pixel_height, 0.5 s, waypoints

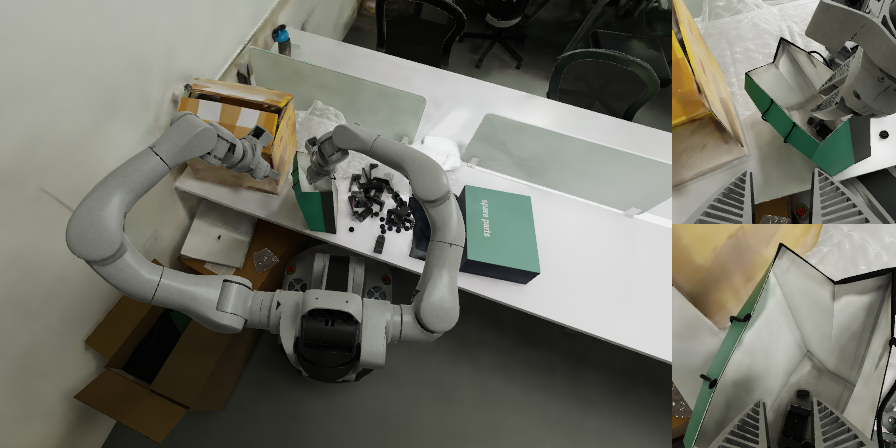R -58 1103 752, -19 93 31, 86 0 52, 34. L -191 928 662, 21 89 41, 82 6 -57, 45. Camera 1317, 2 89 46, 100 -2 0

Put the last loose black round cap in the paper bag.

R331185262495508498501 L271171388500500500501
